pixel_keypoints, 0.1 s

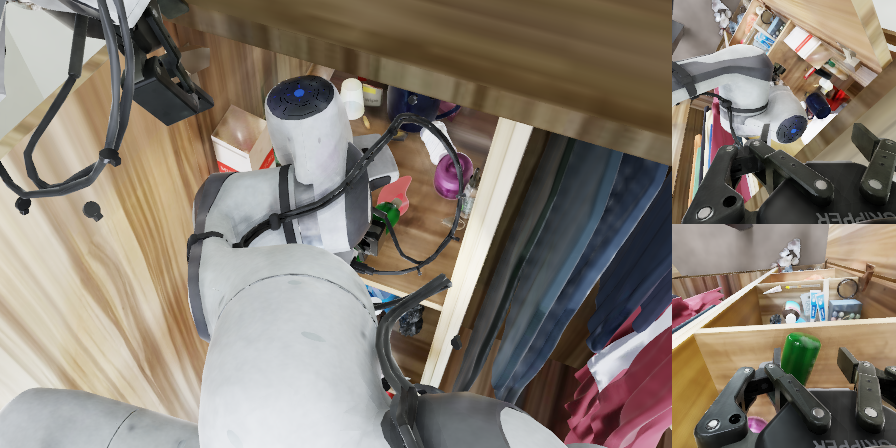R 11 31 936, 14 47 87, -88 -34 33, 66. L -123 -139 544, 27 18 95, -28 -93 25, 88. Camera 835, 0 -57 -82

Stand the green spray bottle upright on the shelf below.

R498466499541520507488534489 L270147500343173501371343499
